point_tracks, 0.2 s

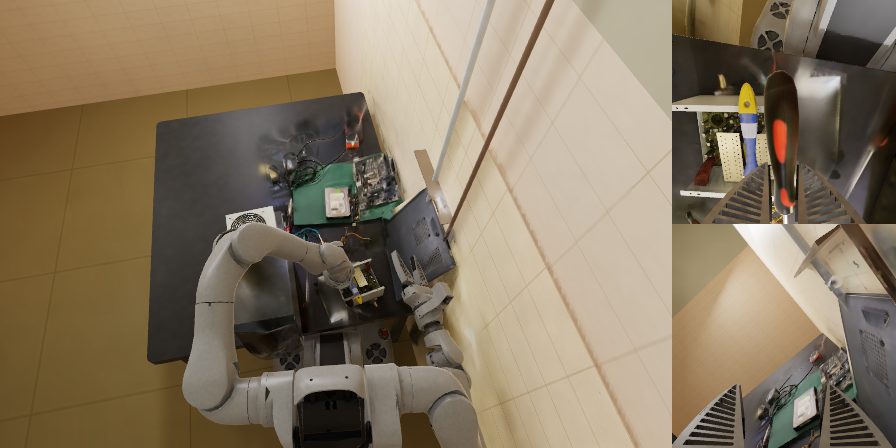R 221 109 1340, -25 -78 58, 76 22 61, 78. L 19 214 1501, 6 34 94, -93 36 -7, 24. Camera 1537, -2 -51 -86
0: (417.7, 290.0, 1.270)
1: (394.2, 255.1, 1.310)
2: (414.2, 260.3, 1.370)
10: (339.7, 275.9, 1.388)
11: (335.6, 285.4, 1.499)
12: (347.0, 280.9, 1.502)

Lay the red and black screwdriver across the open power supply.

0: (417.7, 290.0, 1.270)
1: (394.2, 255.2, 1.310)
2: (414.1, 260.3, 1.370)
10: (351.5, 269.9, 1.406)
11: (349.9, 279.1, 1.518)
12: (358.5, 275.5, 1.519)
